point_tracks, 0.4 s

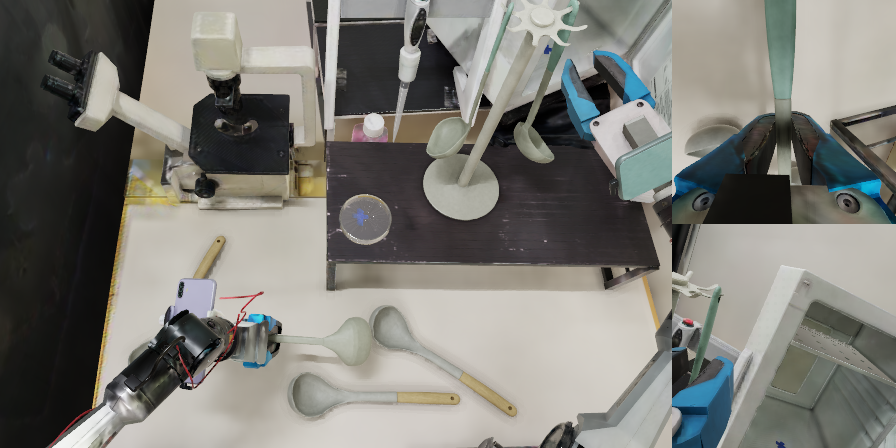R 321 -204 700, -29 -89 35, 89 -38 -24, 26. L -109 198 946, 16 18 97, 8 -98 17, 10. Camera 1046, 3 -43 -90
0: (629.2, 144.5, 0.658)
1: (567.2, 74.3, 0.706)
2: (603.0, 58.1, 0.694)
10: (252.1, 340.0, 0.829)
11: (274.1, 329.1, 0.948)
12: (272.4, 346.4, 0.943)

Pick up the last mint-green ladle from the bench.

0: (601.3, 178.4, 0.654)
1: (531.5, 111.7, 0.702)
2: (567.4, 93.9, 0.697)
10: (252.5, 331.6, 0.793)
11: (282.4, 315.1, 0.909)
12: (278.0, 326.0, 0.910)
